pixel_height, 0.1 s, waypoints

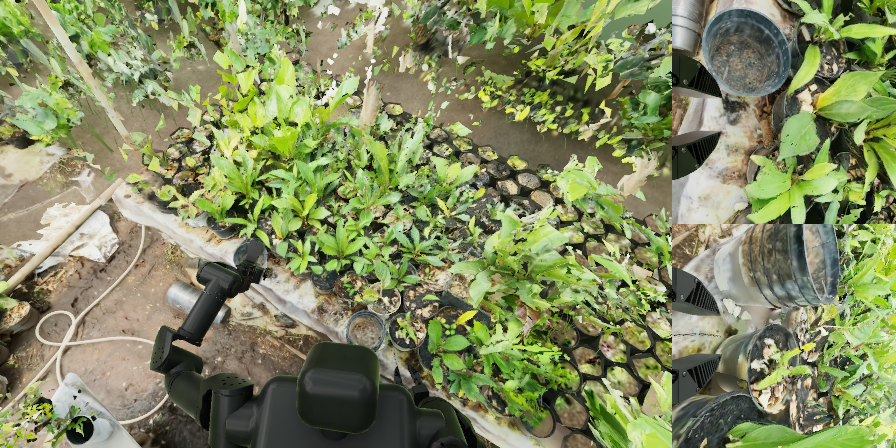R 250 1396 313, -15 43 89, 99 0 16, 37. L -282 1318 671, 12 83 55, 94 9 -34, 32. Camera 1504, 1 83 56, 100 -1 0

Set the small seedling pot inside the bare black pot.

R404370109501500500501 L272273193498515505501
